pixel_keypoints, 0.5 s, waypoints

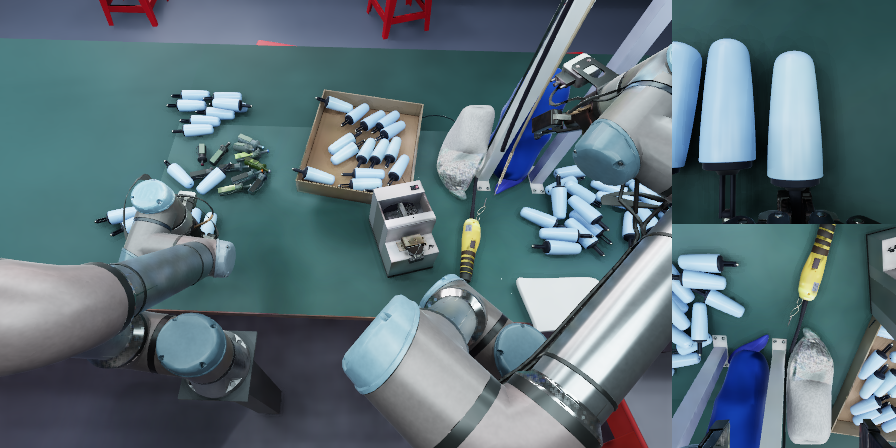R 433 -176 752, 2 3 100, -100 -1 2, 88. L -374 65 1073, 1 40 92, 99 10 -5, 10. Camera 988, 0 -50 -86

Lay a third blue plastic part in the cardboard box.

L341472419362505427355503427
